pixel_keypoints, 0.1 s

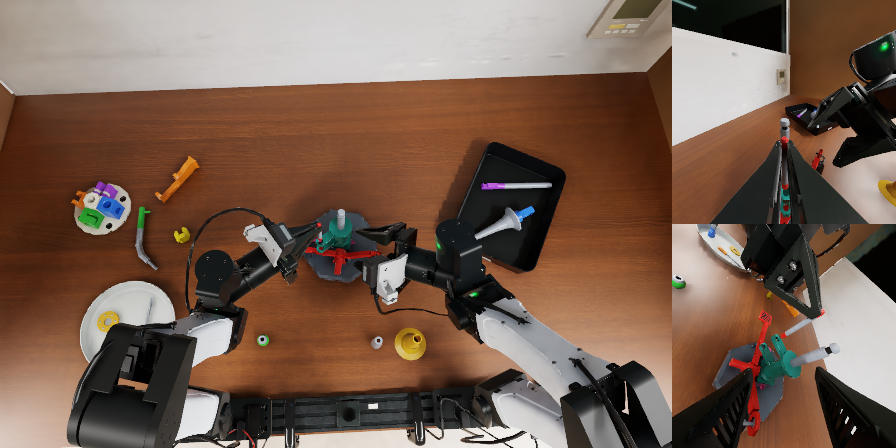R 47 44 788, -86 -22 46, 3 -92 -39, 64. L -38 10 764, 82 -54 20, 57 76 -30, 7. Camera 903, 0 -37 -93

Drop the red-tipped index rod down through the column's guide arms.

R589563500524569502527503499 L420565500482515501475502498
